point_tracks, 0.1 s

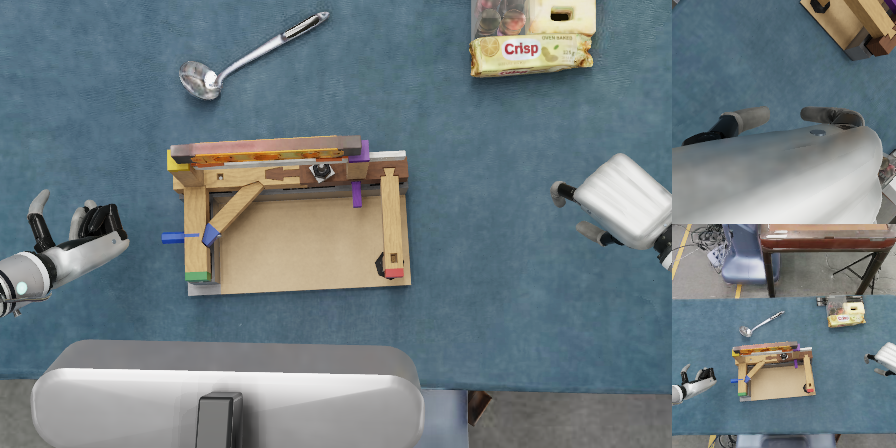R 312 -12 936, -28 16 95, -66 -74 -7, 32, tips 3 97 119, -9 126 147, -17 78 93, -35 75 87, -51 83 81. L -353 -28 935, -44 -69 58, 63 22 74, 54, tips 0 84 129, 19 130 152, 18 81 75, 34 84 74, 51 87 68. Camera 1136, 0 -15 -99
0: (634.6, 196.9, 0.822)
1: (585.4, 229.8, 0.937)
2: (560.1, 200.5, 0.934)
3: (0.003, 0.097, 0.119)
4: (-0.009, 0.126, 0.147)
5: (-0.017, 0.078, 0.093)
6: (-0.035, 0.075, 0.087)
7: (-0.051, 0.083, 0.081)
10: (89.1, 268.8, 0.866)
11: (92.3, 209.1, 0.963)
12: (41.1, 195.5, 0.908)
13: (0.000, 0.084, 0.129)
14: (0.019, 0.130, 0.152)
15: (0.018, 0.081, 0.075)
16: (0.034, 0.084, 0.074)
17: (0.051, 0.087, 0.068)

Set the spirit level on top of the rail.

0: (634.8, 196.7, 0.822)
1: (586.7, 231.0, 0.938)
2: (559.1, 199.0, 0.934)
3: (0.003, 0.098, 0.118)
10: (69.7, 266.6, 0.864)
11: (78.1, 209.6, 0.965)
12: (19.7, 195.9, 0.908)
13: (0.000, 0.084, 0.128)
15: (0.018, 0.080, 0.075)
16: (0.034, 0.084, 0.073)
